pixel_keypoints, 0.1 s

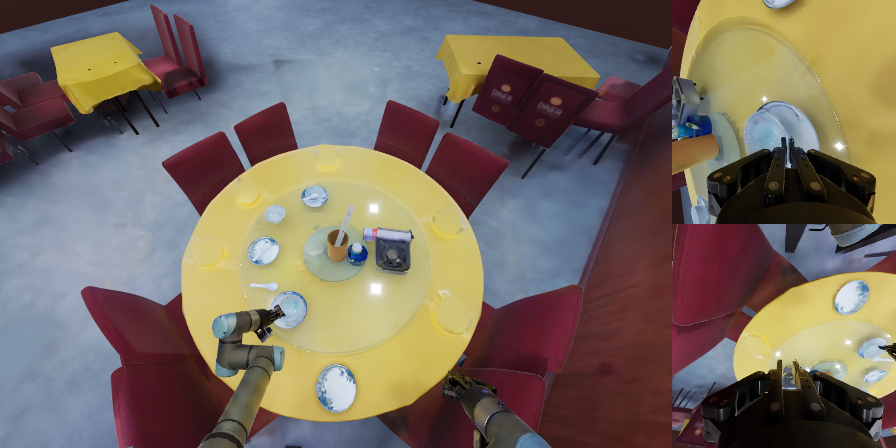R 328 419 704, 2 10 99, -100 -4 2, 19. L -238 394 1111, 43 19 88, -68 72 18, 5. Camera 1224, 0 -55 -83

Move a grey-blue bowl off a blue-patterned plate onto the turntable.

R642765500627727500610726500 L426640490444636489446633492
